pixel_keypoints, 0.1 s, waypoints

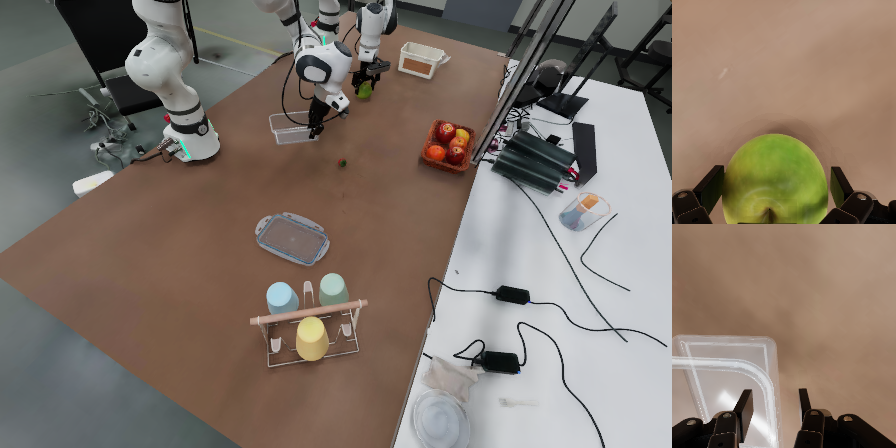R -104 -380 1157, -36 49 79, 23 87 -43, 42. L 142 -666 1410, -5 59 81, -86 38 -34, 88. Camera 772, 6 -59 -81

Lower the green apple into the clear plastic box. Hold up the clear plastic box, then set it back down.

R484327498474353501477372496 L531267501519306501537299501
